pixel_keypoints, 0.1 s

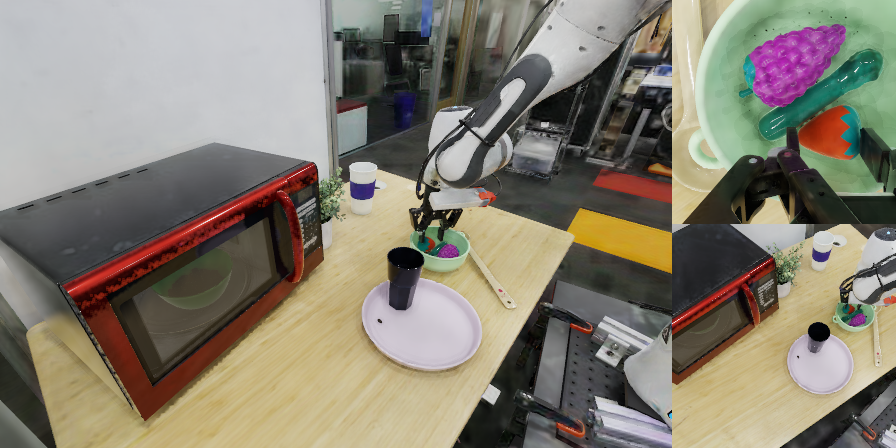R 262 38 896, 1 85 53, -99 8 -12, 49. Camera 554, 0 -85 -53

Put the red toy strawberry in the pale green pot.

R603446479610505481582508479
